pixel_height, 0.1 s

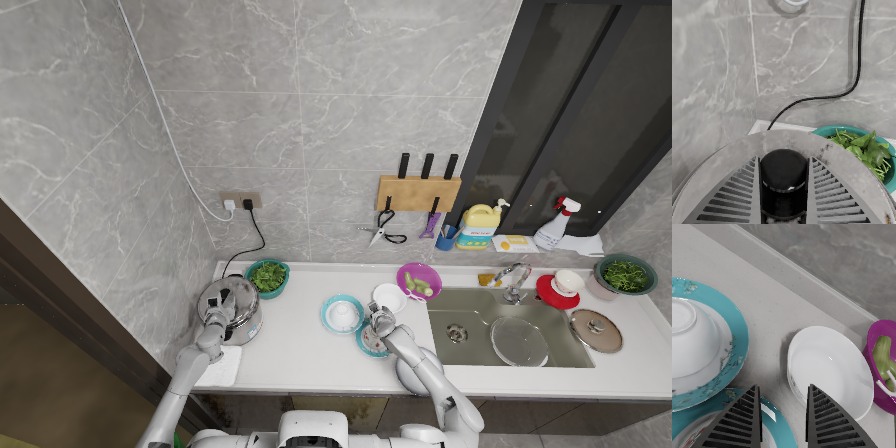R 209 1307 732, 3 72 69, 85 -38 37, 45. L -439 1162 726, -18 47 86, 98 0 20, 45. Camera 1420, 1 71 70, 100 -2 0

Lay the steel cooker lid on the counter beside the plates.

R379306100501497496498 L224293269500500500455
